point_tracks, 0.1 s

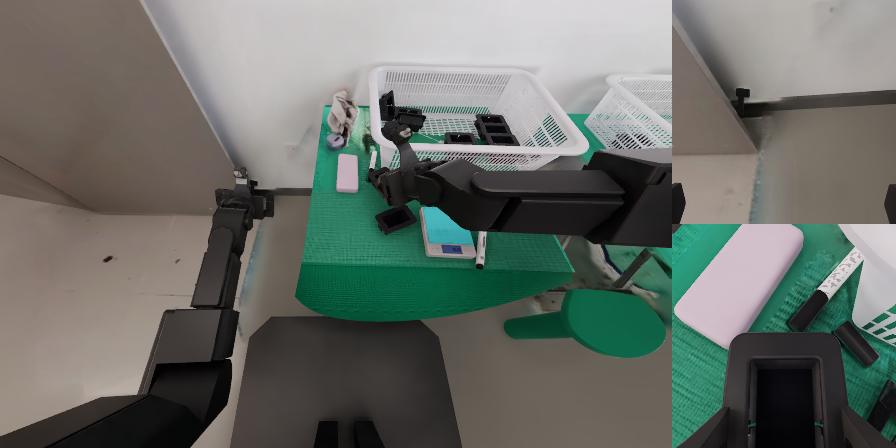R 121 -96 495, -32 -17 93, 88 -41 23, 50. L -251 -85 634, -10 -46 88, 99 7 15, 99. Base. Camera 460, 0 -50 -87
0: (424.7, 182.5, 0.384)
1: (375.5, 188.4, 0.488)
2: (400.3, 177.4, 0.503)
10: (239.7, 212.1, 0.528)
11: (272.4, 197.2, 0.643)
12: (230.4, 193.6, 0.625)
base: (0.000, 0.000, 0.000)

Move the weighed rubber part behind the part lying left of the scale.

0: (420.7, 181.4, 0.390)
1: (373.6, 186.4, 0.494)
2: (397.1, 176.1, 0.508)
10: (239.7, 212.1, 0.528)
11: (272.3, 197.2, 0.643)
12: (230.4, 193.6, 0.625)
base: (0.000, 0.000, 0.001)
